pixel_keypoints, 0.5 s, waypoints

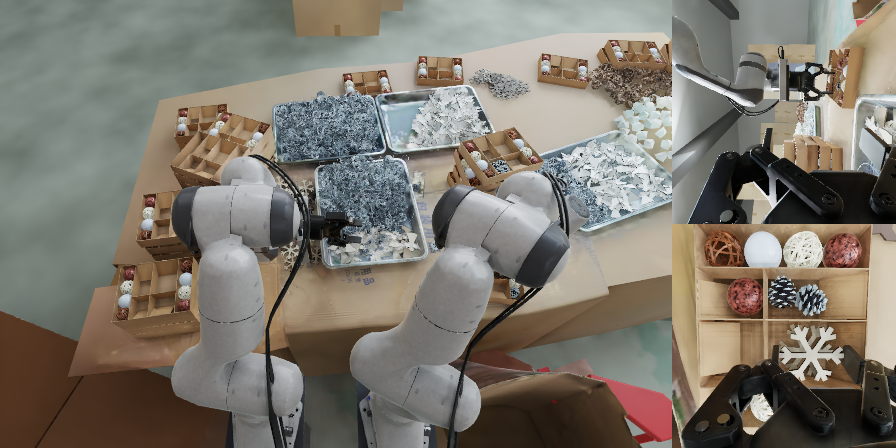R 506 129 1220, -24 50 83, 14 -83 54, 66. L 77 25 1137, 99 11 -10, 2 55 84, 88. Camera 1142, -2 -54 -84

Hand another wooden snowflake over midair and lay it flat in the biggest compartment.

R683535501661581498658540503
